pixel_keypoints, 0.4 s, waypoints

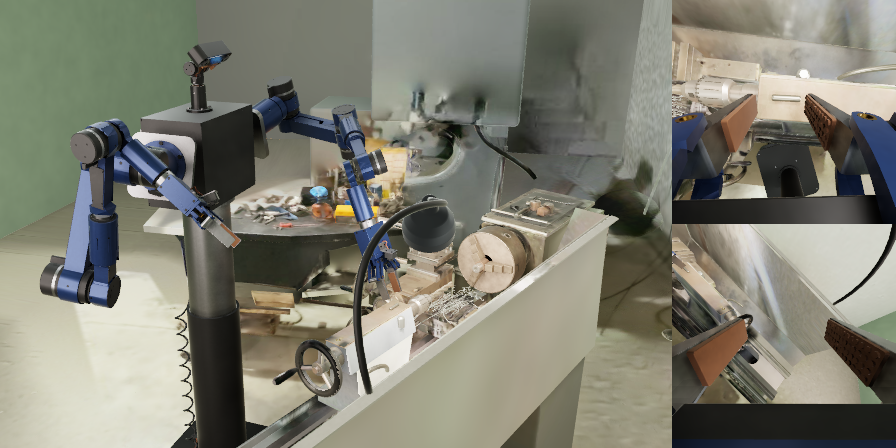R -202 40 1355, 74 67 -2, 1 -4 -100, 75. L 143 175 1752, 33 94 8, -57 27 -77, 48. Camera 750, 0 -94 -34

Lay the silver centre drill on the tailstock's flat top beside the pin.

L548511526564578530565563540
